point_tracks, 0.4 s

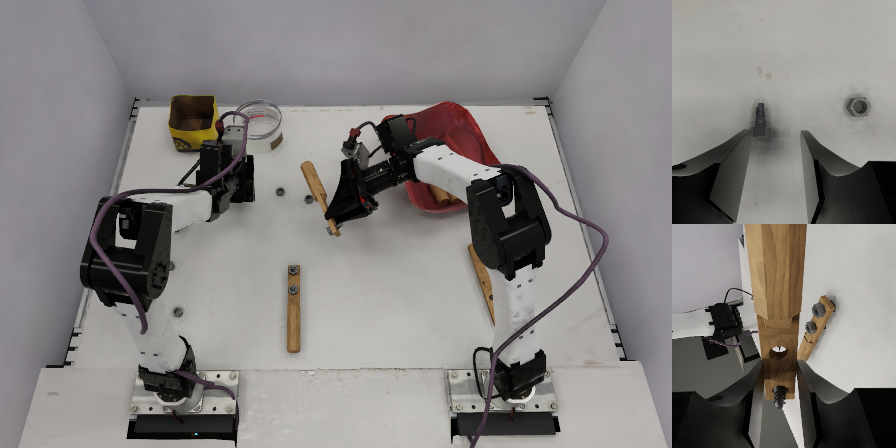R -4 -17 975, -89 37 26, 39 33 86, 26. L -222 -86 1101, 7 -32 95, 100 4 -6, 43. Camera 978, 0 -49 -87
0: (387.4, 193.0, 0.944)
1: (329.4, 211.7, 0.955)
2: (338.2, 219.5, 0.995)
10: (225.3, 201.3, 0.988)
11: (253.6, 187.7, 1.099)
12: (227.2, 186.7, 1.103)

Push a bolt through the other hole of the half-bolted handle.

0: (387.5, 193.0, 0.944)
1: (332.0, 214.0, 0.967)
2: (335.8, 217.3, 0.984)
10: (223.2, 204.5, 0.998)
11: (248.5, 193.9, 1.114)
12: (221.6, 193.6, 1.114)
